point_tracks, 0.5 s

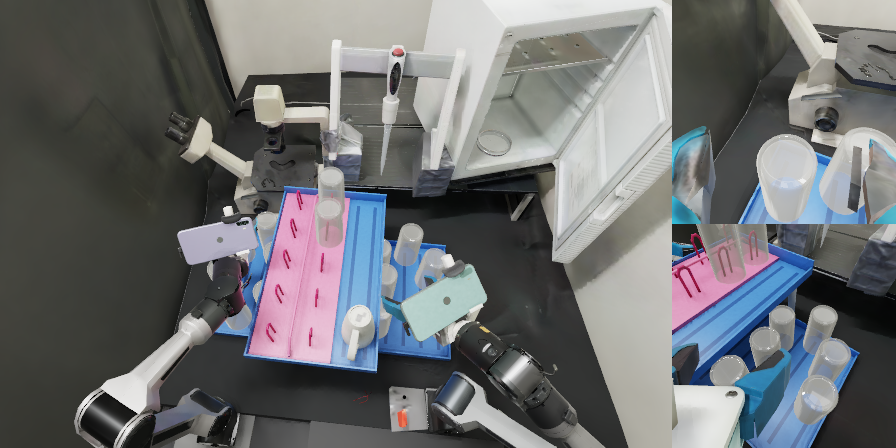R 154 147 811, -33 -29 90, 89 -41 20, 94. L -281 10 986, -24 -49 84, 96 -24 14, 90. Camera 993, -1 -56 -83
0: (438.3, 320.2, 0.703)
1: (383.9, 303.2, 0.800)
2: (428.4, 280.2, 0.822)
10: (230.6, 252.9, 0.885)
11: (250.9, 222.8, 0.993)
12: (209.3, 232.8, 0.978)

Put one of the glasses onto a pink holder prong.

0: (446.2, 342.3, 0.739)
1: (392.5, 329.3, 0.835)
2: (429.2, 295.7, 0.851)
10: (230.7, 252.9, 0.885)
11: (251.0, 222.8, 0.994)
12: (209.2, 232.8, 0.978)
